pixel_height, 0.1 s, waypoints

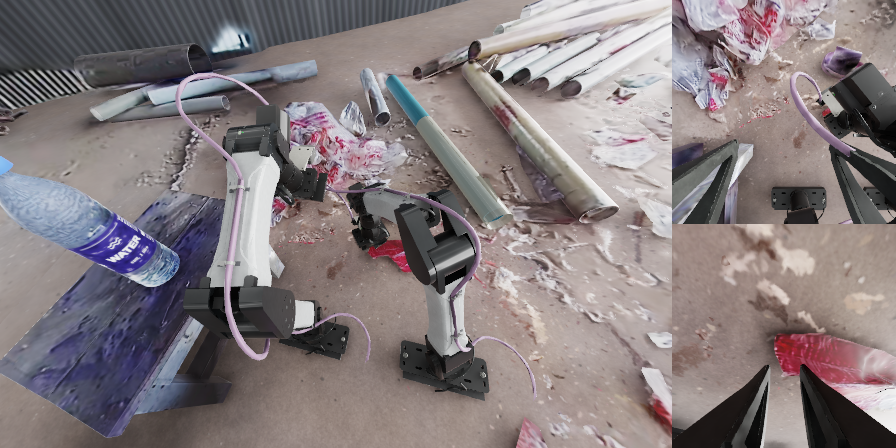R 36 661 388, 1 100 -1, 94 0 33, 29. L -130 403 412, 10 89 44, 97 1 -24, 90. Camera 707, -10 80 60, 99 12 0

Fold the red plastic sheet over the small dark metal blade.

R370250028500500500501 L305193304
